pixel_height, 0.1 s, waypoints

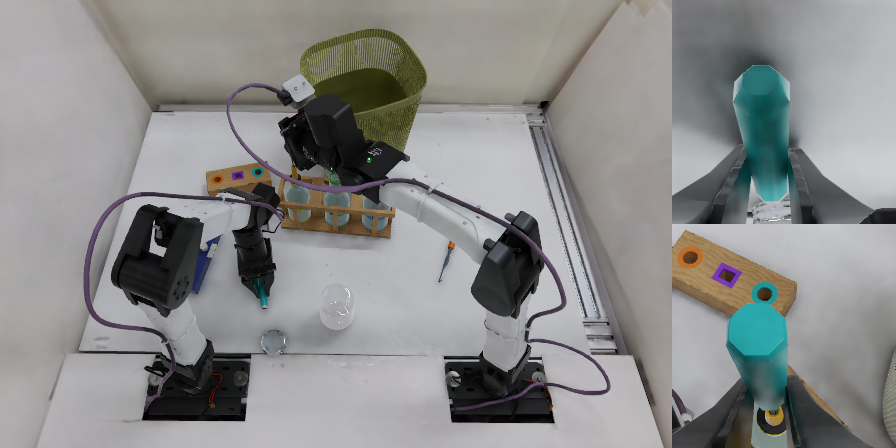R -95 656 560, -62 36 70, 75 -1 66, 15. L -176 927 361, 3 98 -20, 98 0 19, 15. Camera 940, -1 87 50, 100 1 0

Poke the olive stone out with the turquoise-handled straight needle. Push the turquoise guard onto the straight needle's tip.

R291149265500500501485 L262290013500501500485
